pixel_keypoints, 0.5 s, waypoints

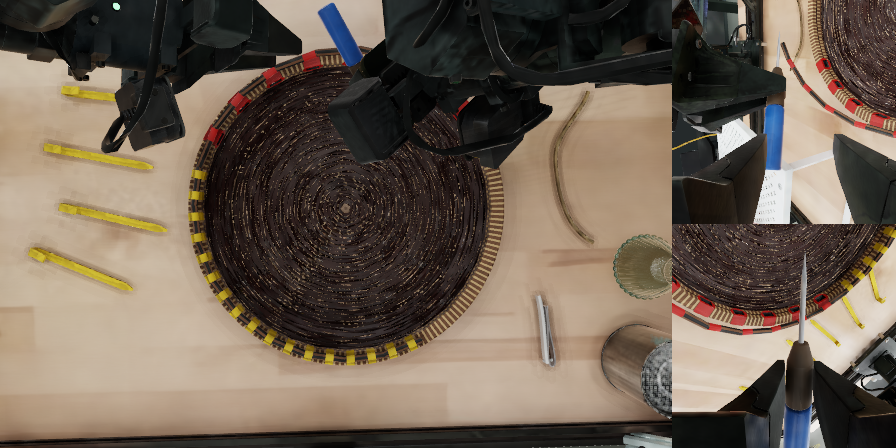R 26 -114 507, -57 -1 82, -65 63 -44, 13. L -47 -130 483, 83 2 56, -56 3 83, 35. Camera 701, 1 0 -100

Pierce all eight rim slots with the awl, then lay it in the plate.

R628252532524289518509309530 L280196495426250494460229502
